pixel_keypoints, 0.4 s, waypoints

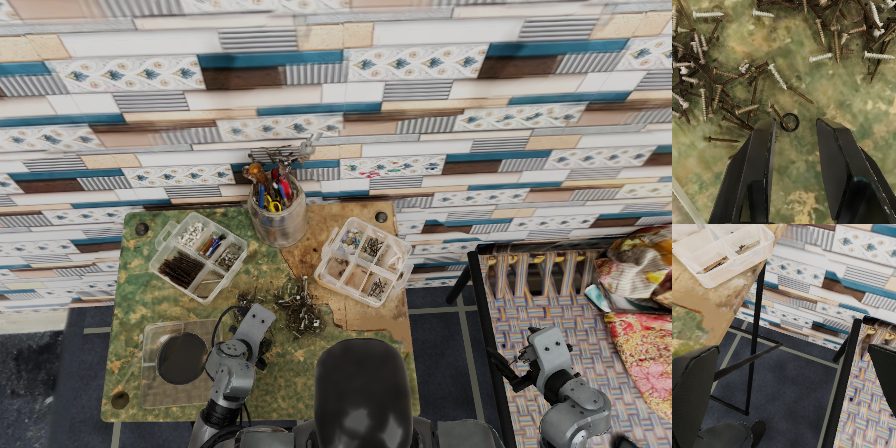R 311 208 911, -37 -40 84, 91 -35 23, 82. L -151 238 1071, 26 -1 97, 86 46 -23, 23. Camera 1095, 1 -45 -89

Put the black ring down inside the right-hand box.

L404696521435684520420671519
